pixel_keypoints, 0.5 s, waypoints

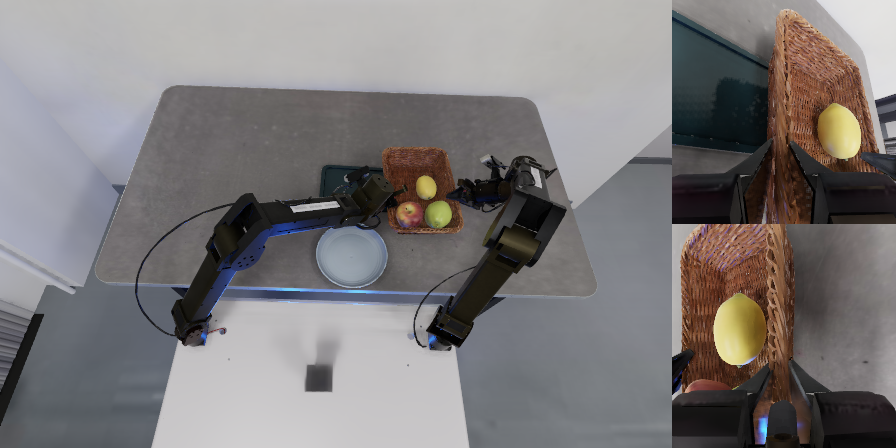R 326 -75 988, -61 3 79, 75 33 57, 12. L 143 -79 979, 47 -26 84, 79 -31 -54, 13. Camera 921, 2 -48 -88

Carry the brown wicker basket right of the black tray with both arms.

R692458521647462522650466515 L574472522590457522584460515
